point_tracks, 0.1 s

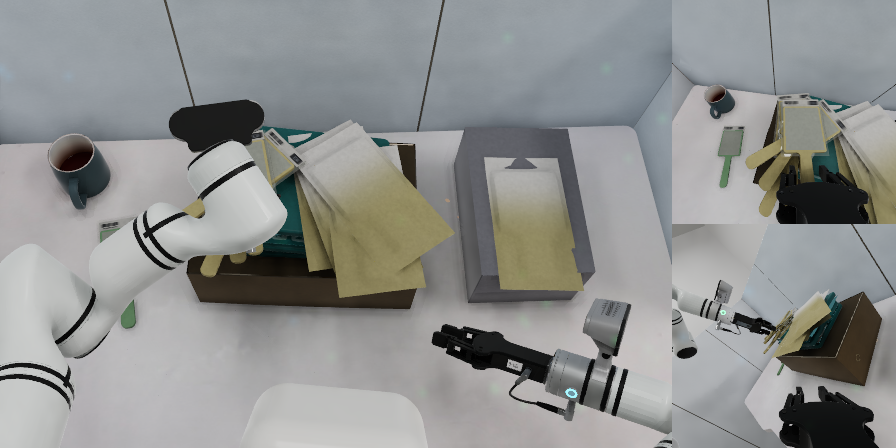R 147 150 906, -87 -24 43, 46 -14 87, 28. L -118 -16 913, -9 5 99, 98 -16 10, 41. Camera 1030, 1 -47 -88
0: (535.9, 365.7, 0.855)
1: (440.3, 341.5, 0.885)
2: (451.9, 331.3, 0.927)
10: (244.1, 204.9, 0.794)
11: (270.7, 208.4, 0.916)
12: (225.7, 215.7, 0.910)

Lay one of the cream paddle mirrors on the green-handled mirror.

0: (544.3, 362.0, 0.835)
1: (449.3, 326.9, 0.866)
2: (459.2, 324.6, 0.908)
10: (244.9, 207.2, 0.797)
11: (259.8, 212.2, 0.918)
12: (237.9, 215.8, 0.915)
